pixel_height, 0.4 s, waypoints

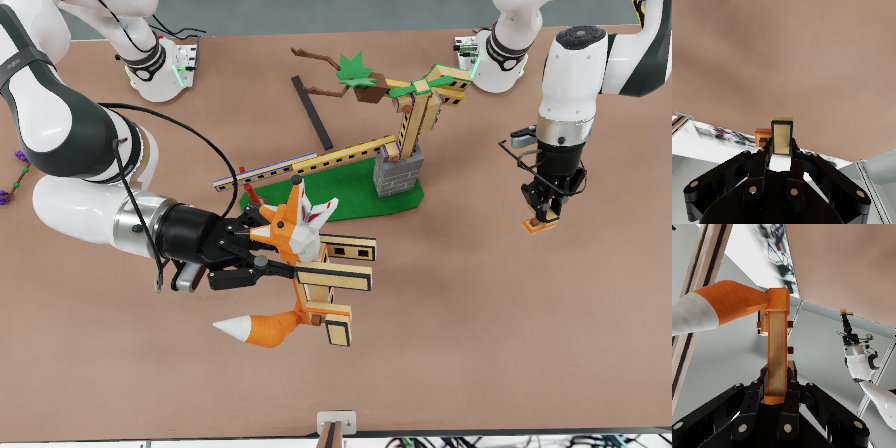R -72 523 139, 97 4 -25, 22 38 90, 31. L 431 788 310, 16 84 -53, 94 4 35, 31. Camera 1046, -2 94 34, 100 2 0

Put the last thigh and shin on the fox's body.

R298268518521506489469 L535211291491519490469
